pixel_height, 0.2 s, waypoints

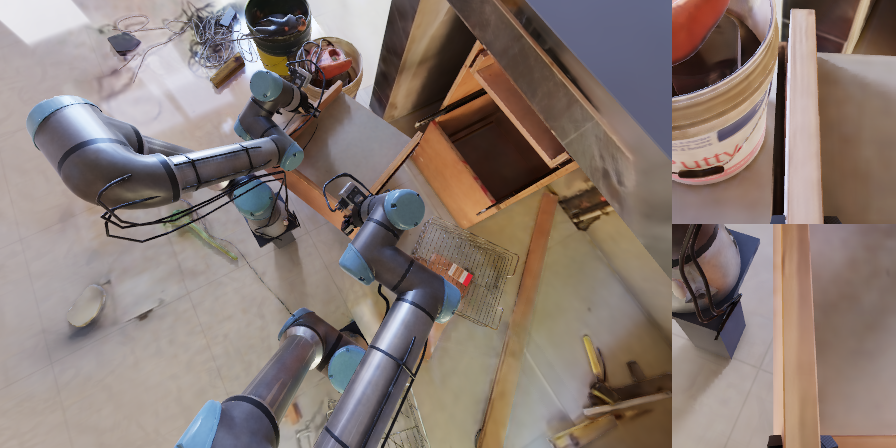R 52 775 242, -27 93 25, 63 -2 77, 18. L -70 859 665, 35 85 41, 79 -3 -61, 19. Camera 1309, 1 96 27, 100 -1 0

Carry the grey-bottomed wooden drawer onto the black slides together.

R351216535500501500483 L314110450500501500481
